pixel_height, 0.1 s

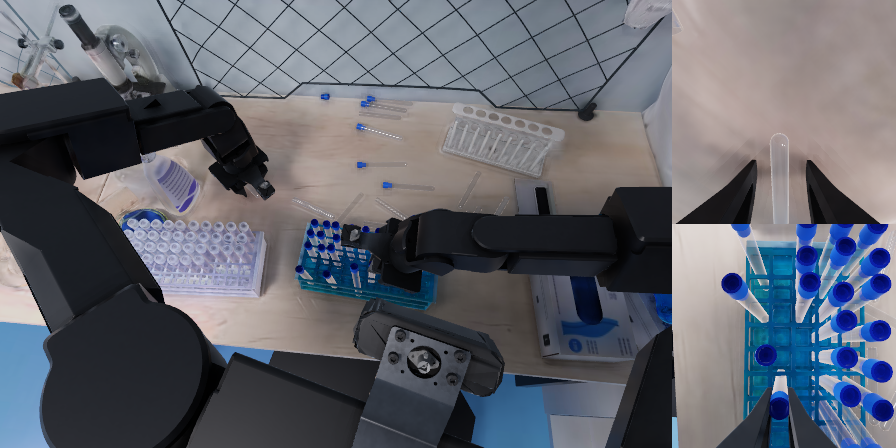R 43 617 208, -44 89 10, 17 -2 98, 11. L -210 709 420, 3 100 -4, -74 0 -67, 34. Base. Camera 722, -3 91 42, 100 4 0

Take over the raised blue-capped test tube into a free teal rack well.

R375266104500500500519 L250187012500500500466 B500500500
